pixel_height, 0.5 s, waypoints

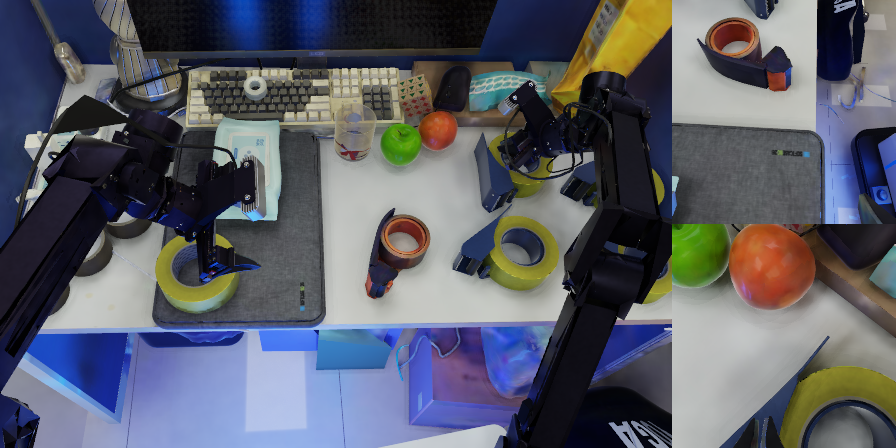R 350 742 616, -46 76 45, 71 1 70, 0. L -76 638 360, 72 69 7, 10 0 -100, 87. Camera 858, 5 86 51, 100 -6 0

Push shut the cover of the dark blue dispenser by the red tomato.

R470150066499500498500 L252235220500500500501
